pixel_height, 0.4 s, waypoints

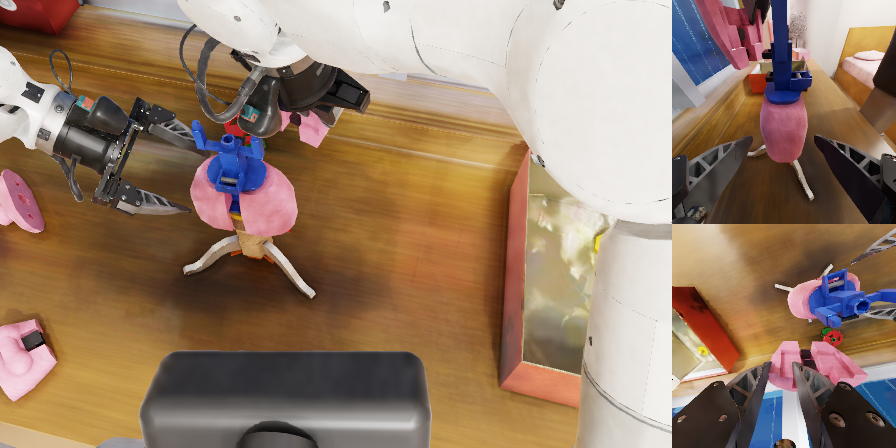R -23 545 450, 15 96 24, -87 2 49, 28. L -195 672 443, 85 50 -17, -21 2 -98, 82. Camera 854, -1 87 49, 100 1 0

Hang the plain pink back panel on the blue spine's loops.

R300109306500496501472 L189179182500500500501
